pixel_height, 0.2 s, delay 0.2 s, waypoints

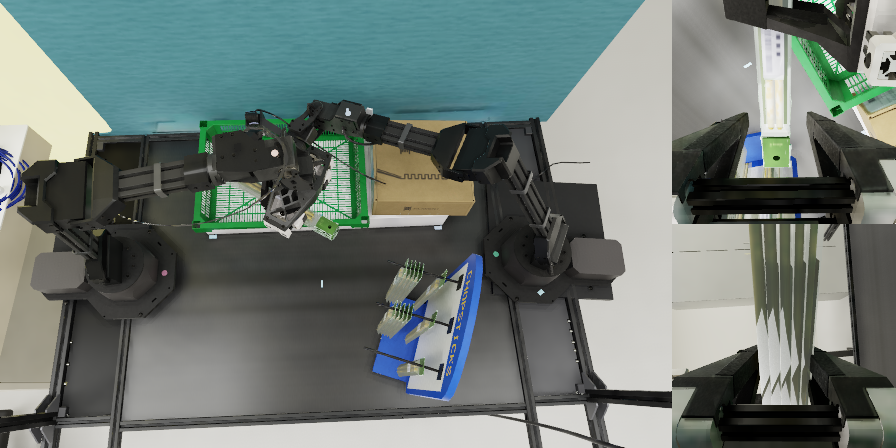R -131 800 320, -48 13 -87, 7 99 11, 27. L -58 767 295, 1 100 0, 49 -1 87, 43. Camera 1032, 0 95 33, 100 0 0

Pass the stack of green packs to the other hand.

R267203232500500500497 L310208285500545502501
